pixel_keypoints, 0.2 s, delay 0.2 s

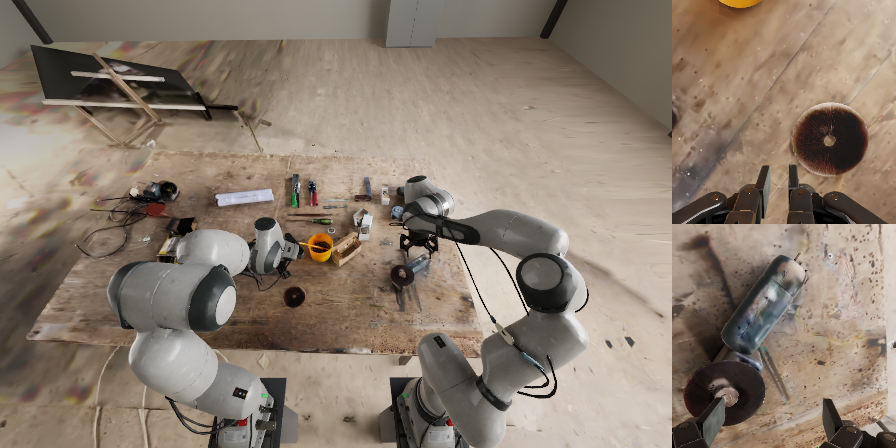R 343 135 1136, 19 83 53, 92 4 -39, 83. L -224 214 1165, 2 62 79, 59 62 -51, 19. Camera 1149, -1 -63 -78

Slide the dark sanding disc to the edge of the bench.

R586513472569550462599548486 L445561541451583542449578534
